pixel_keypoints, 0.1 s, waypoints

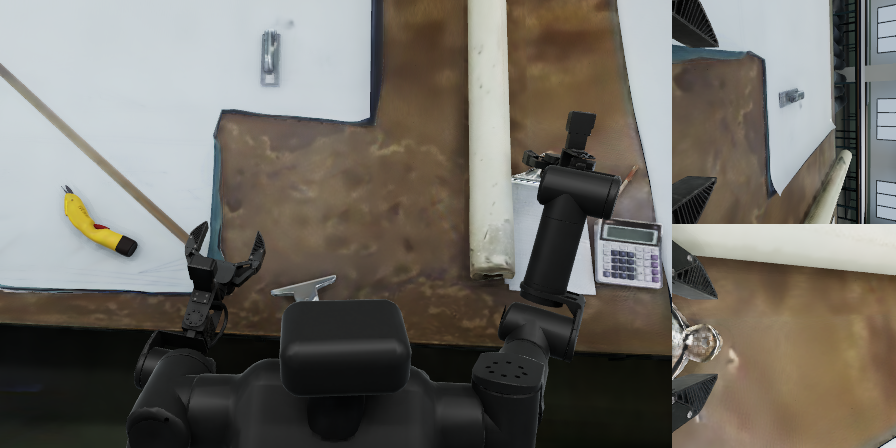R 494 -154 1306, 9 -29 95, 99 15 -5, 70. L -211 -3 1175, 19 -81 56, 98 19 -6, 108. Camera 1255, -1 -31 -95

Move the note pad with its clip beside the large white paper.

R723418506691399506726406505
